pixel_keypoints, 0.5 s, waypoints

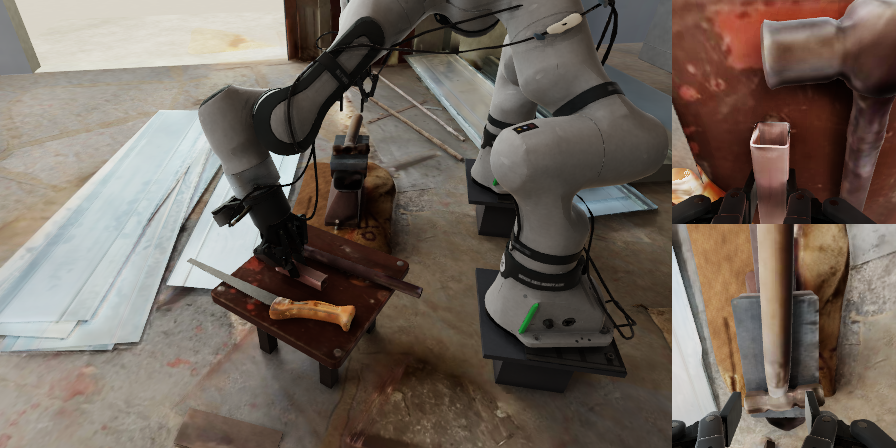R 44 -325 1273, -3 92 39, 99 9 -12, 54. L -74 86 883, 36 86 37, 52 -52 68, 25. Camera 829, -1 -80 -60

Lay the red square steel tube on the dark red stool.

R518261500501327500530329500 L437492504466566496459575515
